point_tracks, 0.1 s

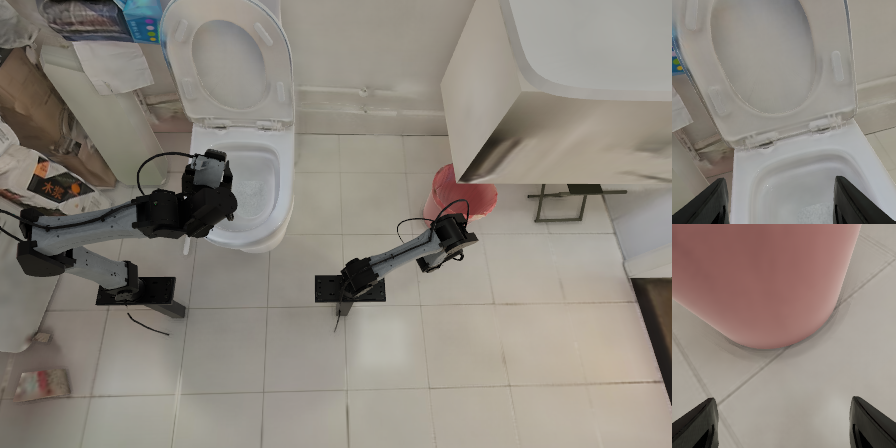R 399 64 1480, 34 -35 87, 78 62 -6, 66. L -281 -141 886, 2 -79 61, 95 19 23, 52. Camera 1505, 5 -38 -92
0: (435.6, 253.6, 1.375)
1: (430.4, 233.7, 1.482)
2: (448.1, 247.6, 1.477)
10: (202.7, 202.7, 0.813)
11: (230.4, 166.8, 0.894)
12: (198.4, 159.7, 0.878)

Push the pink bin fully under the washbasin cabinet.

0: (436.4, 248.0, 1.389)
1: (433.1, 224.8, 1.484)
2: (453.5, 235.6, 1.472)
10: (202.8, 202.8, 0.813)
11: (230.4, 166.8, 0.894)
12: (198.3, 159.7, 0.878)
